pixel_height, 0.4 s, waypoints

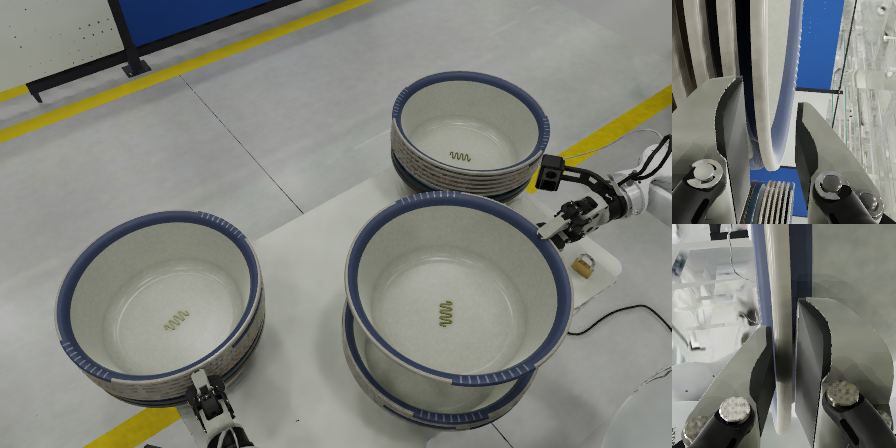R 350 718 542, -89 13 -44, 12 99 5, 9. L -213 809 328, -50 14 86, -7 -99 12, 19. Camera 1043, 0 78 62, 100 0 0

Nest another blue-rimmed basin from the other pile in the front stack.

R533255273501500500491 L196369234500500500501
